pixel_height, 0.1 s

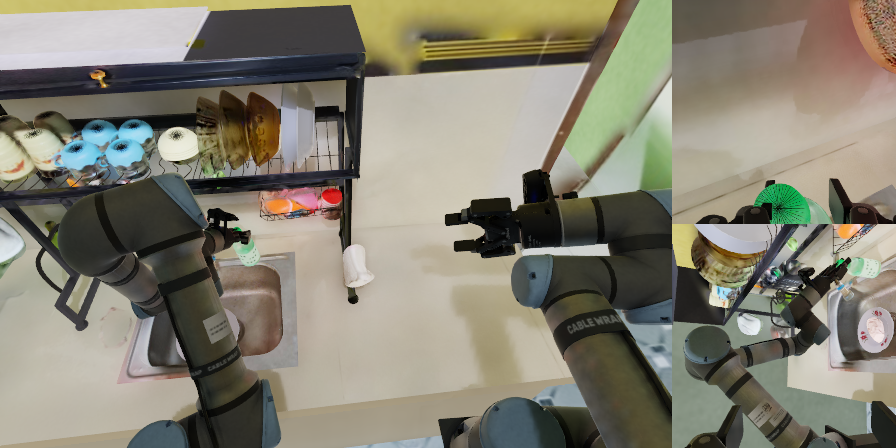R 194 495 423, -91 37 20, 39 92 7, 87. L -347 922 812, 25 62 74, 95 -1 -32, 40. Camera 1261, -2 74 67, 100 3 0

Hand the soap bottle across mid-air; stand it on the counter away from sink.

R449234766500500500501 L241234348501500500461
